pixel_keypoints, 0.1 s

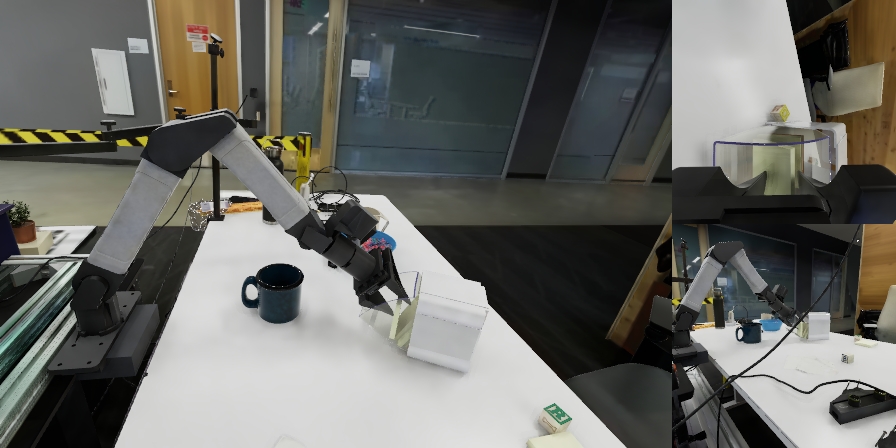R 126 167 664, 74 56 38, 67 -59 -45, 44. Camera 484, 9 -91 -40

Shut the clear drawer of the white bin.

R521574497555628495577603493
